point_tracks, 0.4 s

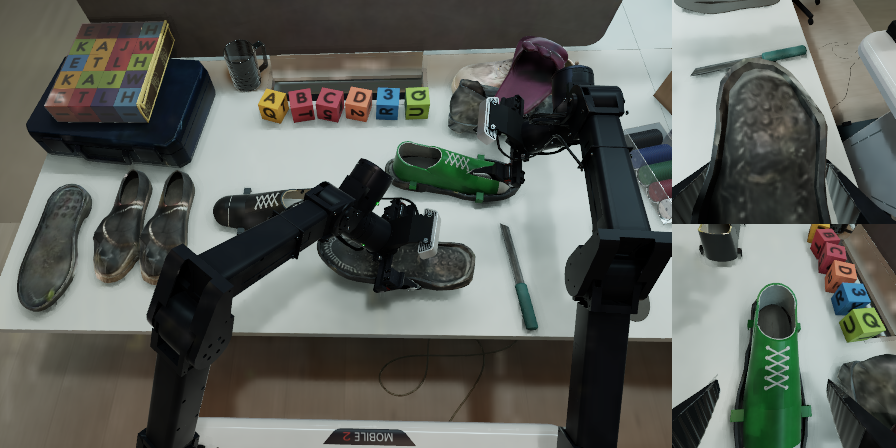R 265 -137 886, -67 12 73, 17 -94 30, 86. L 144 67 829, 75 45 48, -22 86 -46, 87. Camera 853, -6 -47 -88
0: (542.1, 134.3, 0.798)
1: (476.1, 176.5, 0.870)
2: (480.5, 125.6, 0.902)
10: (369.5, 231.5, 0.771)
11: (414.2, 290.5, 0.804)
12: (422.9, 235.6, 0.853)

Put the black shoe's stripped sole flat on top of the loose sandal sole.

0: (542.3, 134.4, 0.798)
1: (476.2, 176.9, 0.869)
2: (480.7, 125.4, 0.902)
10: (331.1, 216.0, 0.739)
11: (382.5, 265.4, 0.783)
12: (388.2, 230.6, 0.813)
